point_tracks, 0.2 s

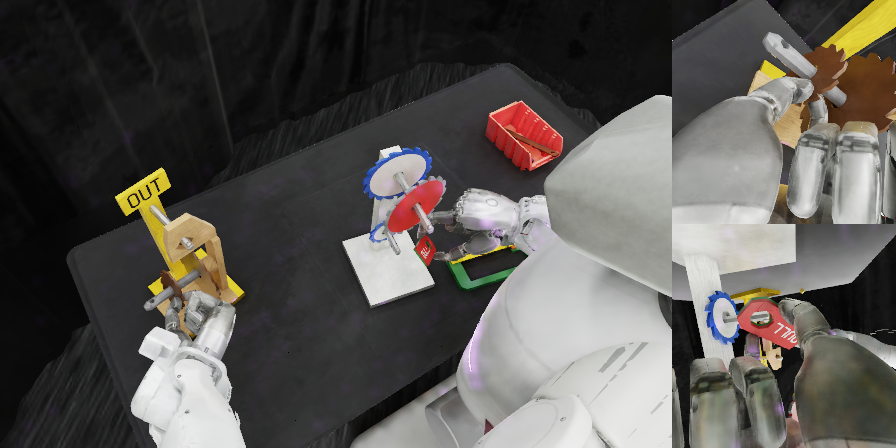R 182 40 1002, -72 49 50, 60 80 7, 36, tips -47 -74 199, -46 -120 200, -24 -78 98, -3 -82 92, 18 -87 80. L -260 126 886, -64 -56 53, 77 -42 48, 2, tips -39 87 190, -40 95 189, -25 75 101, -5 77 96, 15 81 86. Camera 960, 1 -56 -83
0: (485.5, 213.5, 0.943)
1: (422.9, 233.4, 1.001)
2: (439.9, 256.7, 1.004)
3: (-0.047, -0.074, 0.199)
4: (-0.046, -0.120, 0.200)
5: (-0.024, -0.078, 0.098)
6: (-0.003, -0.082, 0.092)
7: (0.018, -0.087, 0.080)
10: (218.4, 347.7, 0.823)
11: (187.2, 295.8, 0.892)
12: (175.4, 302.1, 0.881)
13: (-0.039, 0.087, 0.190)
14: (-0.040, 0.095, 0.189)
15: (-0.025, 0.075, 0.101)
16: (-0.005, 0.077, 0.096)
17: (0.015, 0.081, 0.086)

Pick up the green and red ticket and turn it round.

0: (485.4, 213.4, 0.943)
1: (424.7, 236.0, 1.001)
2: (438.0, 254.2, 1.004)
3: (-0.047, -0.073, 0.199)
10: (218.4, 347.7, 0.823)
11: (190.9, 293.7, 0.895)
12: (171.5, 304.3, 0.878)
13: (-0.042, 0.081, 0.194)
14: (-0.041, 0.101, 0.193)
16: (-0.005, 0.078, 0.096)
